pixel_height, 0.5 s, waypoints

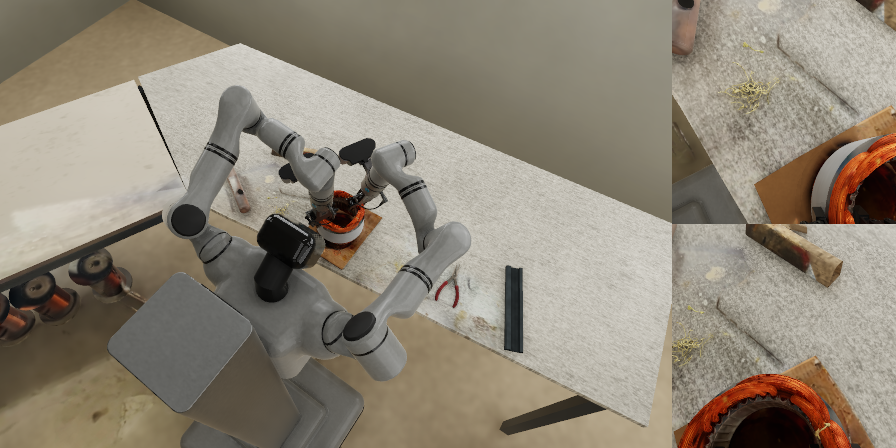R 59 1032 676, -21 95 25, 88 7 48, 26. L -42 1031 620, -3 98 18, 88 -6 48, 26. Camera 1125, 0 86 51, 100 0 0

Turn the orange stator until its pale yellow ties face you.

R360209091497531500474 L320216096502532500474
